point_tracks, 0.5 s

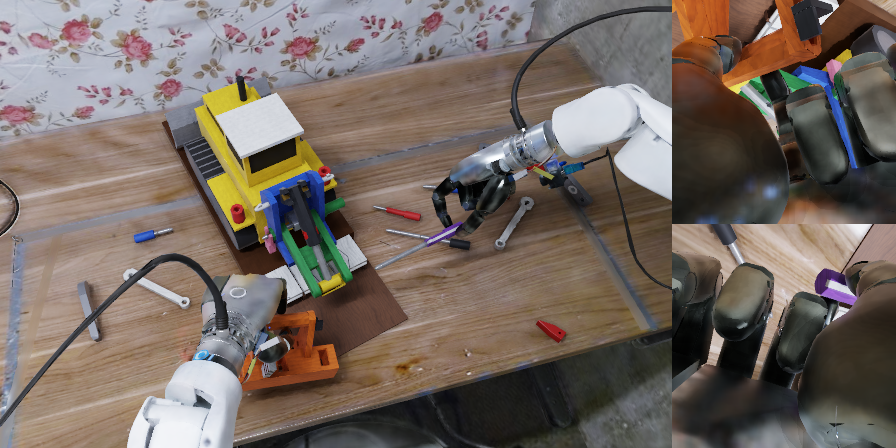R 187 8 907, -50 84 21, 42 45 -78, 13, tips 54 -143 239, 54 -166 239, 48 -134 149, 70 -130 139, 78 -143 115. L -73 136 799, 24 33 91, -28 -88 39, 18, tips -23 143 236, -24 169 236, -7 147 143, 14 148 139, 24 161 123. Camera 893, 0 -56 -83
0: (496.2, 164.2, 0.881)
1: (447.6, 224.3, 0.920)
2: (459.7, 233.9, 0.894)
3: (0.054, -0.143, 0.239)
4: (0.054, -0.166, 0.239)
5: (0.048, -0.134, 0.149)
6: (0.070, -0.130, 0.139)
7: (0.078, -0.143, 0.115)
10: (252.4, 303.7, 0.690)
11: (280.8, 308.2, 0.807)
12: (287.4, 333.9, 0.792)
13: (-0.023, 0.143, 0.236)
14: (-0.024, 0.169, 0.236)
15: (-0.007, 0.147, 0.143)
16: (0.014, 0.148, 0.139)
17: (0.024, 0.161, 0.123)

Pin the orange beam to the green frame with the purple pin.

0: (495.9, 165.2, 0.882)
1: (449.9, 227.3, 0.915)
2: (457.2, 233.0, 0.899)
3: (0.054, -0.142, 0.239)
10: (296.5, 290.7, 0.696)
11: (323.6, 294.8, 0.810)
12: (329.5, 307.3, 0.804)
13: (-0.023, 0.142, 0.236)
